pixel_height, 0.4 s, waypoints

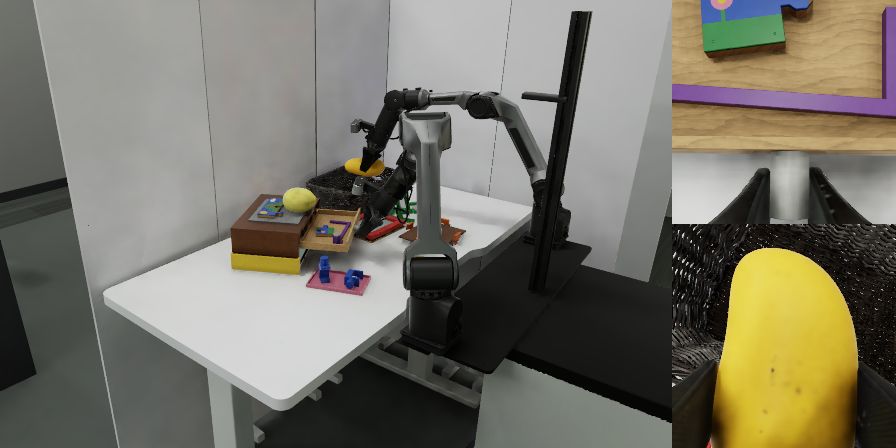R 92 483 1626, -39 92 9, 20 -1 98, 60. L 70 561 1303, -54 84 9, 17 0 99, 16. Camera 636, 0 38 92, 100 -1 0

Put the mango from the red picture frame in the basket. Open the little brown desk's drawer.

R367159152501514503490 L362231075501500500492
